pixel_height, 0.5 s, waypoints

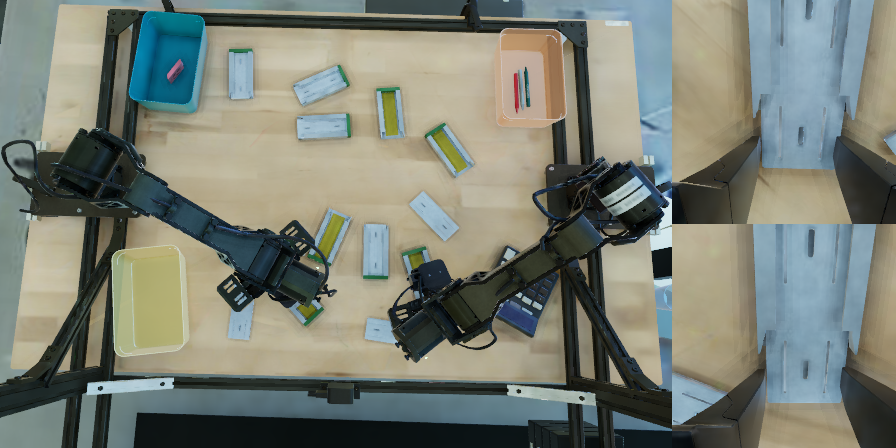R 194 987 9, 0 100 -2, 96 0 28, 39. L -119 988 94, -2 100 3, -74 0 -67, 39. Camera 1004, 1 98 18, 100 -1 0

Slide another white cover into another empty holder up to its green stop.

R434312016500500500512 L271269015500499500512
